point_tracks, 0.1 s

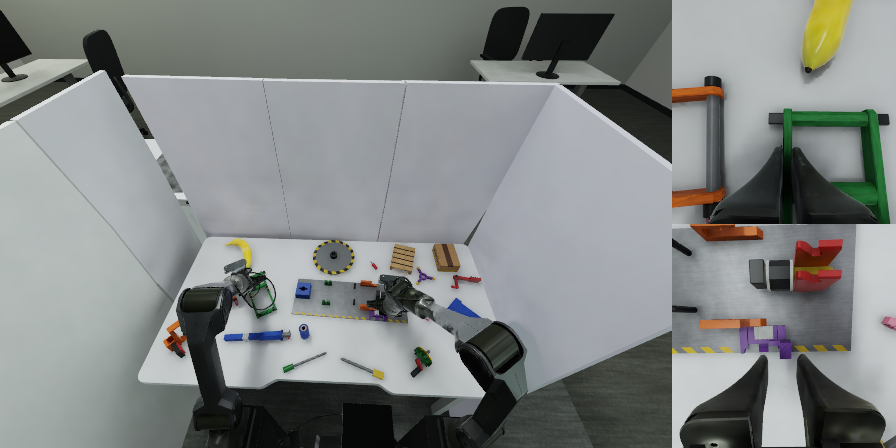R 173 290 908, 1 48 88, 100 7 -5, 22. L -343 240 1046, -24 28 93, 88 -34 33, 7. Camera 944, 0 -68 -73
0: (394.1, 302.6, 0.802)
1: (381.3, 310.1, 0.909)
2: (393.9, 311.2, 0.907)
10: (244.8, 284.0, 0.935)
11: (250.6, 284.9, 1.051)
12: (243.7, 287.7, 1.042)

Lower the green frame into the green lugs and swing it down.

0: (394.1, 302.6, 0.802)
1: (381.4, 310.1, 0.909)
2: (393.8, 311.2, 0.907)
10: (244.6, 283.2, 0.935)
11: (249.5, 284.4, 1.050)
12: (244.3, 286.6, 1.043)
